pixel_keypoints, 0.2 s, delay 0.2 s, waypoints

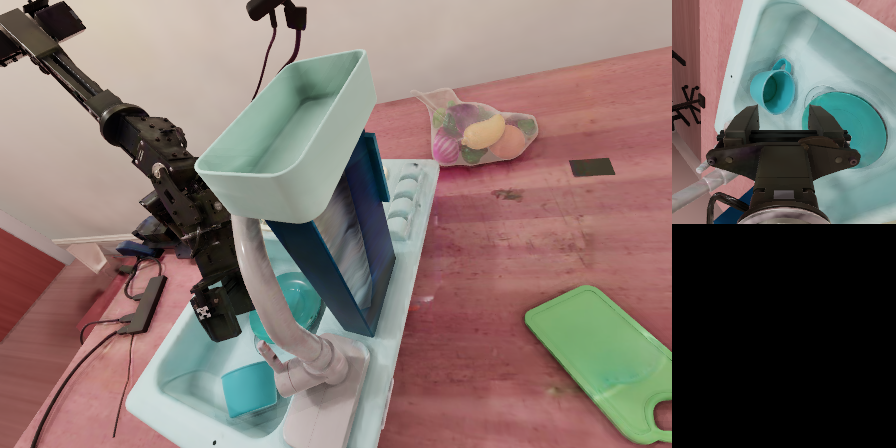R -109 96 315, 31 94 15, 2 -17 99, 52. Camera 378, -29 -63 -72

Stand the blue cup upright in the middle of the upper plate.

R354490484369688443406634468
